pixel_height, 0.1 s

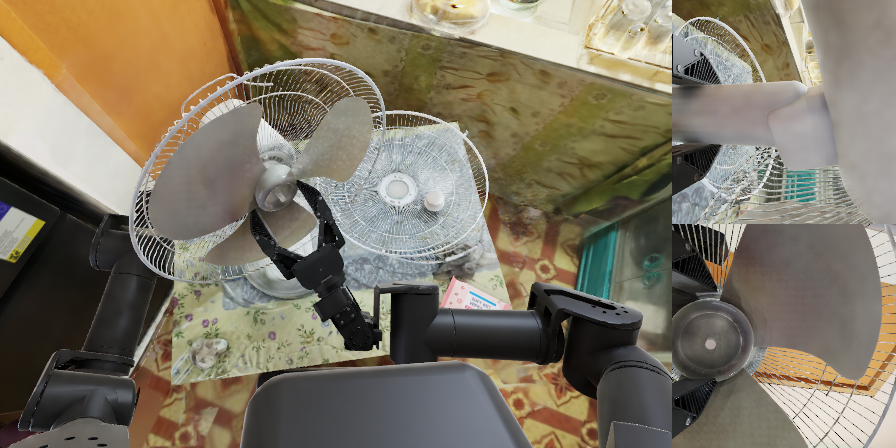R -91 532 251, -54 -25 81, 84 -16 51, 76. L -122 702 336, 96 17 24, 22 10 -97, 49. Camera 898, 0 94 35, 100 0 0

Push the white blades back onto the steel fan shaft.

R278193366500500499468 L279192195500501500472
